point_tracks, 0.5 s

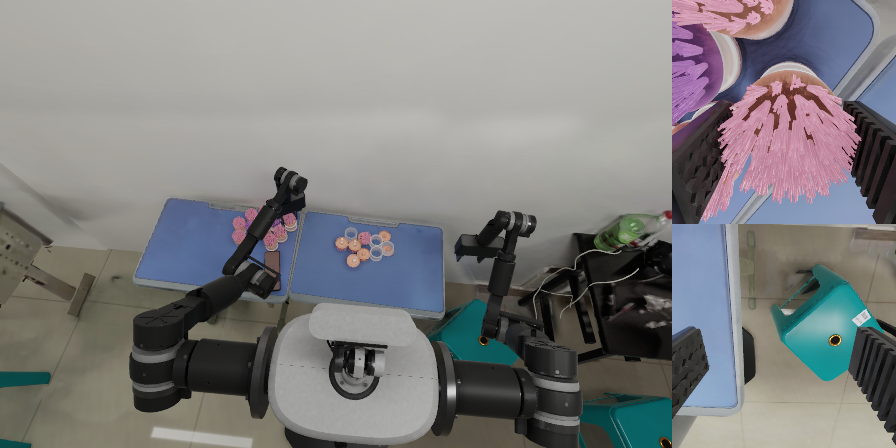R 489 127 1292, -1 49 87, 100 6 -3, 71. L -191 -24 1435, -2 50 86, 90 -37 23, 50. Camera 1301, 1 -50 -87
0: (480.8, 244.0, 1.188)
1: (456.5, 257.7, 1.293)
2: (481.4, 259.3, 1.291)
10: (286.1, 201.7, 1.331)
11: (297.1, 215.0, 1.443)
12: (281.2, 221.2, 1.427)

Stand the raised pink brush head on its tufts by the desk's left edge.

0: (461.1, 240.1, 1.169)
1: (429.1, 253.6, 1.249)
2: (448.4, 251.7, 1.288)
10: (279.5, 198.5, 1.258)
11: (301.4, 212.2, 1.350)
12: (287.1, 219.5, 1.357)
